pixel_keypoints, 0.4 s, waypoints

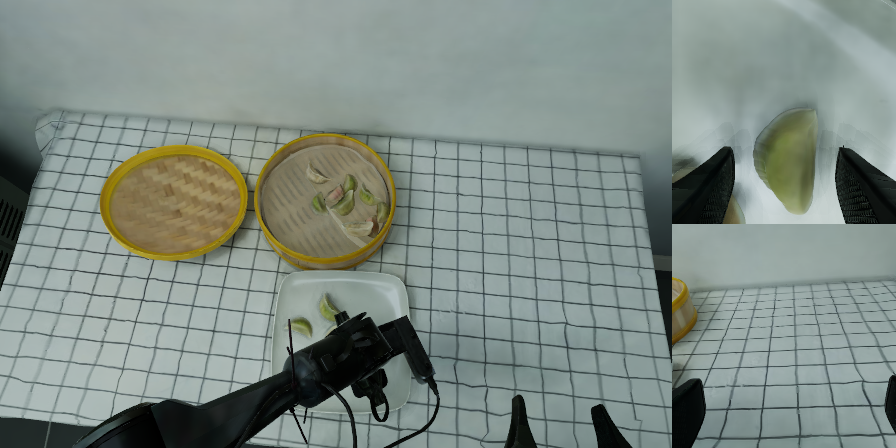R 293 245 565, 7 -79 61, 99 10 1, 99. L 37 225 711, 3 36 93, 38 86 -34, 53. Camera 773, -1 -38 -93

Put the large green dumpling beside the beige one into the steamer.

L522697504528728508515680500
